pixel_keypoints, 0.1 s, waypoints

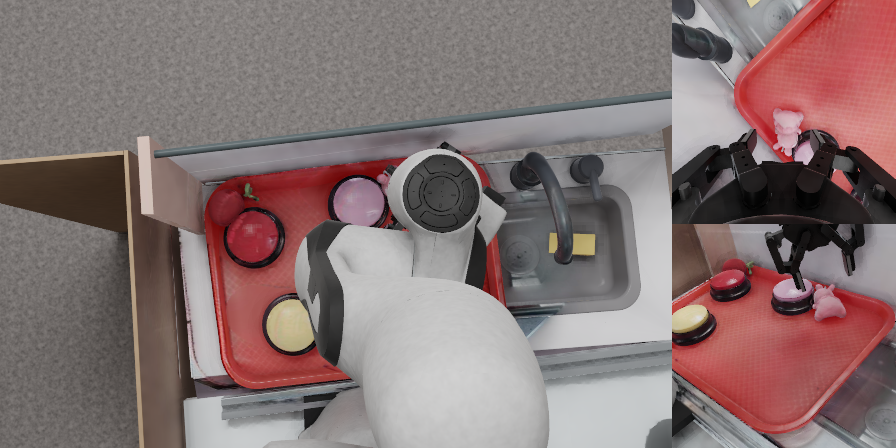R 109 -41 976, 5 -4 100, -55 83 6, 68. Camera 1112, -1 -9 -100

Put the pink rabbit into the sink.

R585454542598413537561495537
